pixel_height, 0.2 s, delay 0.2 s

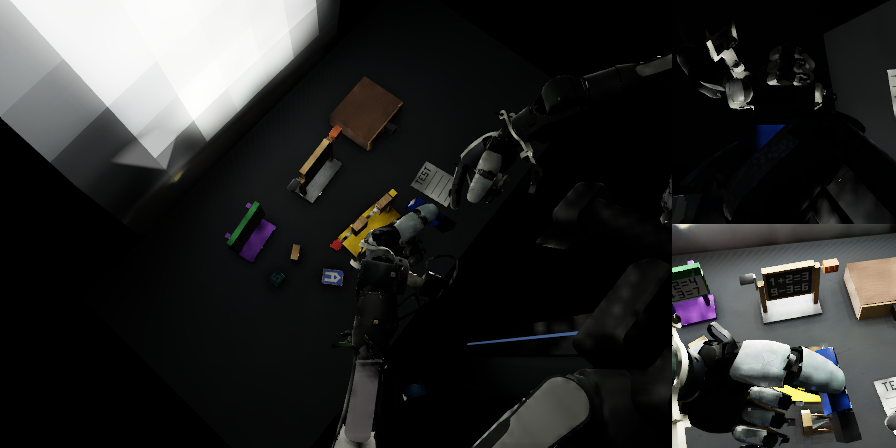R 249 822 295, -85 -6 -52, -16 98 14, 58, tips -47 -113 68, -47 -31 74, -30 -74 2, -42 -74 -12, -52 -71 -29. L 166 813 260, 67 6 74, -21 97 12, 45, tips 9 -105 79, 10 -34 81, 18 -73 14, 36 -72 6, 55 -70 -2. Camera 1011, 0 96 29, 100 0 0

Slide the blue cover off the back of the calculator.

R457209195494503501507t500500500i500499500 L431210203498496495455t500500500
